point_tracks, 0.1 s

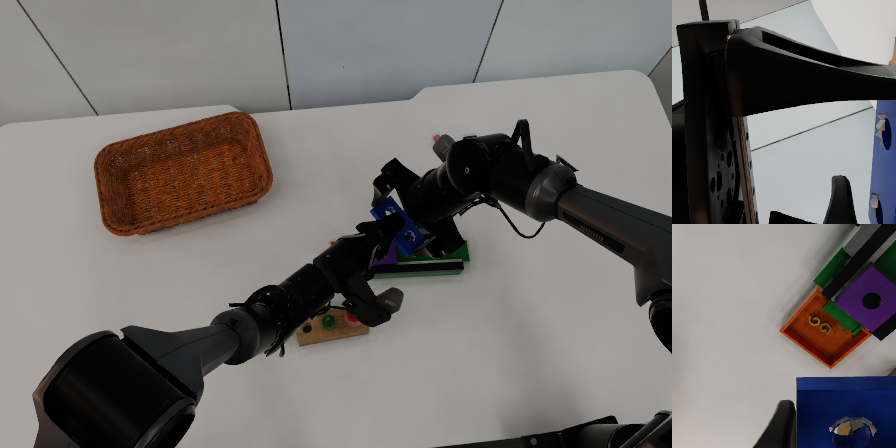R 93 0 733, -32 35 88, 62 78 -9, 84. L 78 5 723, 72 -52 47, -32 35 88, 28. Camera 846, 0 -38 -92
0: (441.7, 189.9, 0.627)
1: (377.4, 196.4, 0.737)
2: (423.0, 252.2, 0.728)
10: (330.0, 274.9, 0.667)
11: (383.9, 232.9, 0.744)
12: (397.9, 221.3, 0.702)

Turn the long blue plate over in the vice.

0: (443.1, 189.5, 0.625)
1: (387.3, 206.6, 0.734)
2: (414.8, 240.8, 0.728)
10: (311.8, 287.7, 0.656)
11: (367.8, 244.2, 0.735)
12: (381.5, 232.4, 0.692)
